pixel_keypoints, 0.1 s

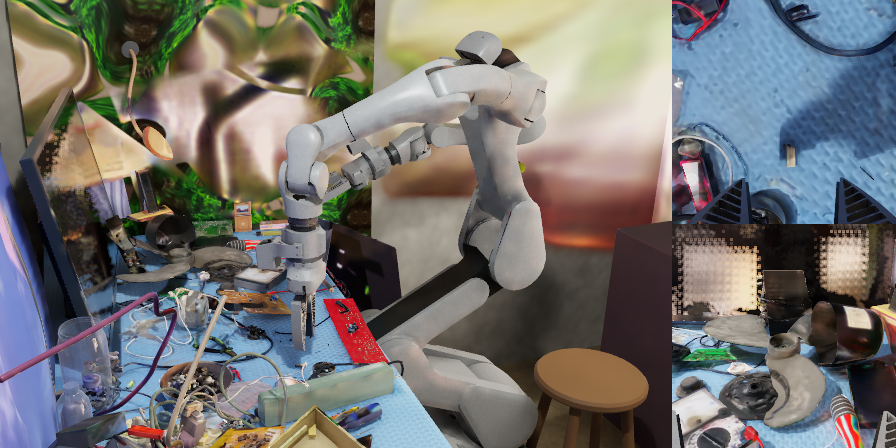R -71 -79 2080, -88 45 -16, -32 -31 90, 119. L -64 230 1545, 0 94 34, 28 -33 90, 54. Camera 817, 0 -94 -34

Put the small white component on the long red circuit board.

L467592501471663494464680509
